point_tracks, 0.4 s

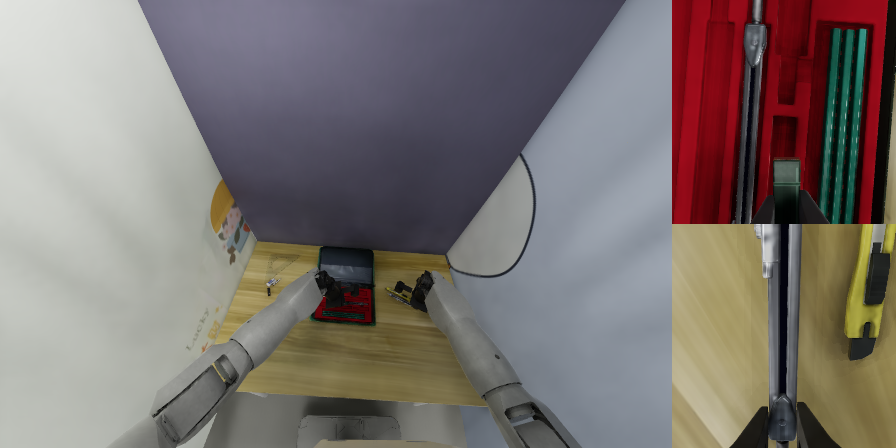R 339 346 897, 2 67 74, 49 -65 58, 13. L 27 332 892, 42 63 65, -1 73 -69, 10. Base. Camera 944, 0 -69 -73
0: (424.1, 293.5, 0.808)
1: (414.8, 309.1, 0.888)
2: (416.9, 302.4, 0.907)
10: (330.0, 290.8, 0.813)
11: (342.6, 306.4, 0.881)
12: (342.5, 299.3, 0.902)
base: (0.000, 0.000, 0.000)

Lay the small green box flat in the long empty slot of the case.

0: (421.9, 298.9, 0.825)
1: (413.2, 313.5, 0.905)
2: (414.9, 308.1, 0.921)
10: (334.1, 292.0, 0.823)
11: (346.1, 307.8, 0.889)
12: (346.5, 301.7, 0.907)
base: (0.000, 0.000, -0.001)
